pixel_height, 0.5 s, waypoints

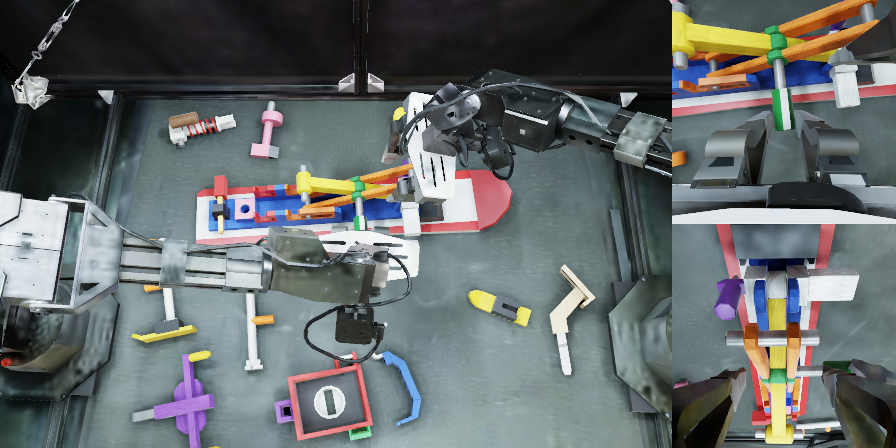R 52 730 338, -37 93 -4, 5 -3 -100, 53. L 7 762 264, 3 87 49, 100 0 -5, 19. Camera 849, -4 94 35, 100 4 0

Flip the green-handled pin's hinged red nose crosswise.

R379147143471495514501 L360223088501499501488
